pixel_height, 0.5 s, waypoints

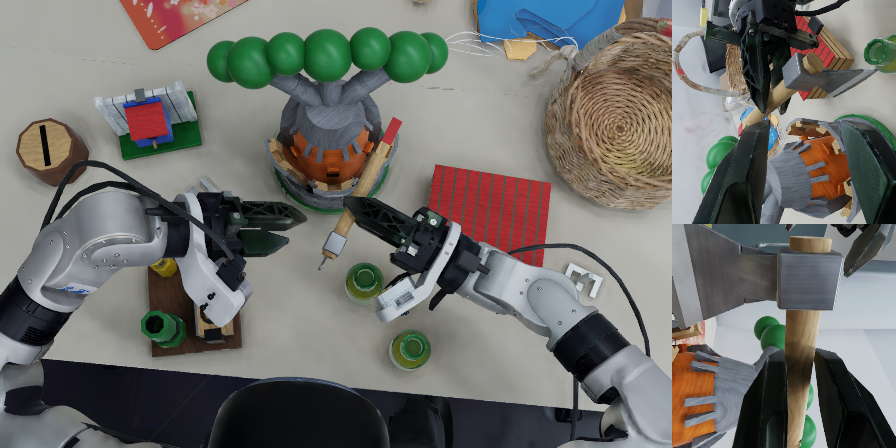R 16 718 199, -88 -14 45, 11 -99 -9, 14. L -46 698 165, 85 51 13, -45 83 -34, 37. Camera 917, 0 97 24, 100 0 0

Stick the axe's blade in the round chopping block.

R346252185536453423486 L301251214530531520501
